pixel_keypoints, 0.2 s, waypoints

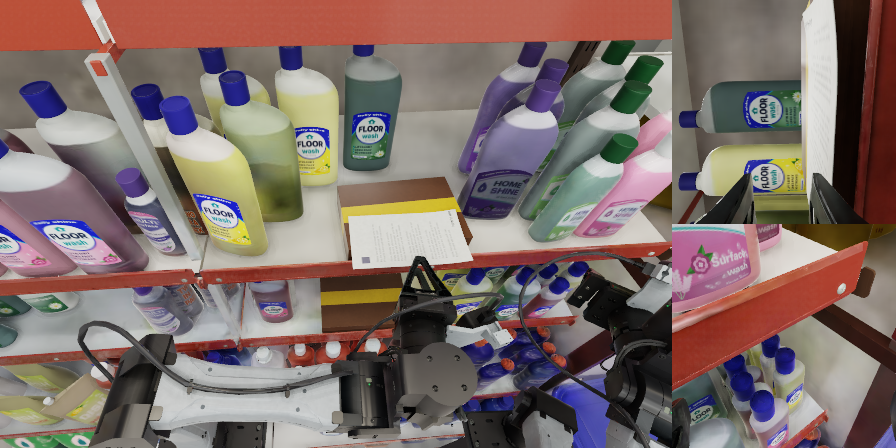R 479 108 562, 48 -41 77, 86 41 -31, 97. L 123 69 494, 11 -78 62, -1 62 78, 29. Camera 821, 2 -62 -78

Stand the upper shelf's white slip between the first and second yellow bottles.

R799668497744571498825621497 L587694505580584507587556500
